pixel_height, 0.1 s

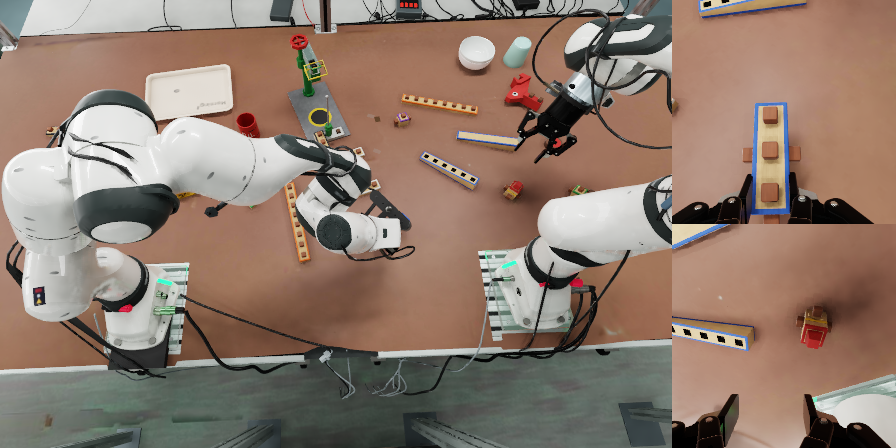R 506 858 568, -37 86 -35, 82 13 -56, 58. L 129 960 378, 41 85 32, 66 -3 -75, 32. Camera 1030, -1 92 39, 100 1 0

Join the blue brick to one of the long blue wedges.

R515139229511484518507 L392219117498485493468
